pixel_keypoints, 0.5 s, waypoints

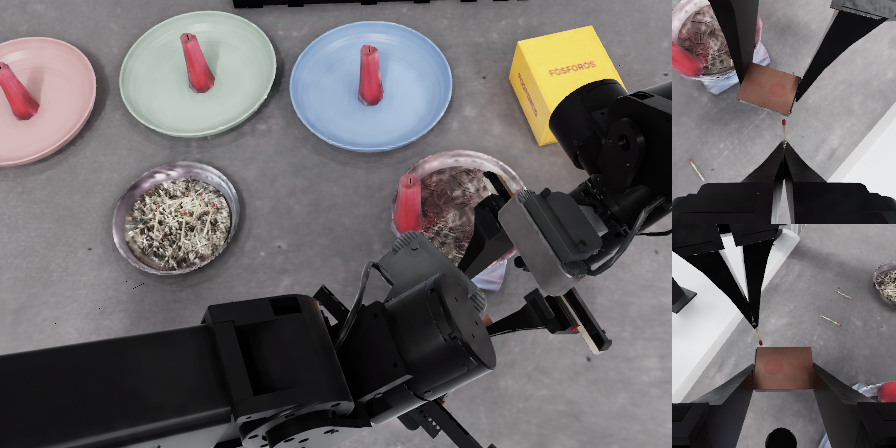R 119 72 612, -66 59 46, -40 -80 45, 48. L 76 115 584, 42 9 90, 67 64 -37, 1. Camera 705, -6 -46 -88

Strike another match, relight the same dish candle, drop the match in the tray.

R748503500652670502619580497 L547698515603693514590673511
